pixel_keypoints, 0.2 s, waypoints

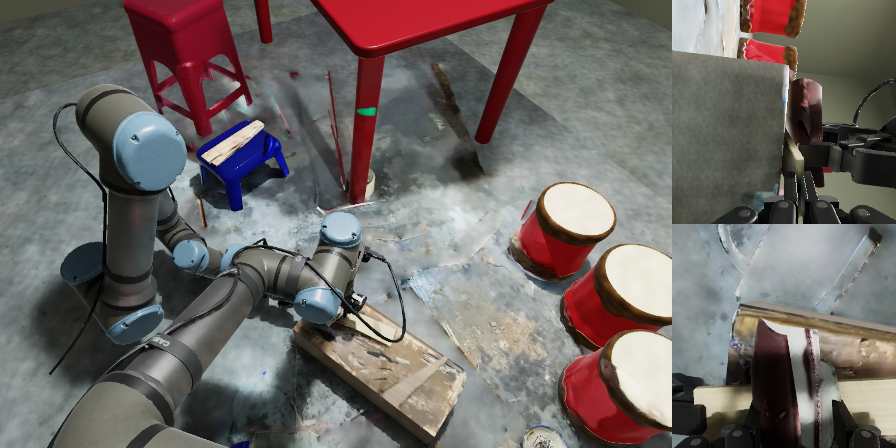R -1 200 983, -1 61 79, 90 36 -26, 51. L -76 188 1014, 89 25 -38, -8 -72 -69, 6. Camera 1034, 0 -59 -81

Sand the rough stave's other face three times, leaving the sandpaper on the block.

R506591496499624491510632501 L430591500469610503470617498
